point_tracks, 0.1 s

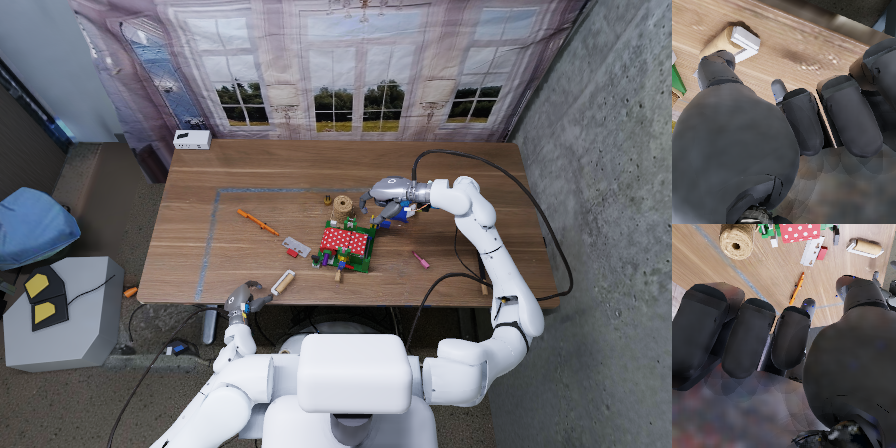R 97 -23 1169, -29 59 76, 50 76 -40, 26, tips -65 -142 233, -61 -175 232, -26 -135 139, -12 -144 129, 5 -151 122. L -238 231 1337, 47 17 87, -75 -43 49, 44, tips -72 142 219, -72 195 219, -32 147 125, -13 153 117, 9 153 118. Camera 1335, 1 -48 -88
0: (384.9, 189.3, 1.078)
1: (365.1, 210.2, 1.178)
2: (373.5, 222.0, 1.160)
3: (-0.065, -0.142, 0.233)
4: (-0.061, -0.175, 0.232)
5: (-0.026, -0.135, 0.139)
6: (-0.012, -0.144, 0.129)
7: (0.005, -0.151, 0.122)
10: (240.8, 291.8, 1.233)
11: (258.6, 287.9, 1.353)
12: (271.4, 297.8, 1.321)
13: (-0.072, 0.142, 0.219)
14: (-0.072, 0.195, 0.219)
15: (-0.032, 0.147, 0.125)
16: (-0.013, 0.153, 0.117)
17: (0.009, 0.153, 0.118)

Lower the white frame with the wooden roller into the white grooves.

0: (384.9, 189.2, 1.079)
1: (365.0, 209.9, 1.179)
2: (373.8, 222.3, 1.159)
3: (-0.065, -0.143, 0.233)
4: (-0.061, -0.174, 0.232)
10: (242.5, 291.9, 1.237)
11: (259.3, 287.6, 1.358)
12: (272.8, 297.7, 1.326)
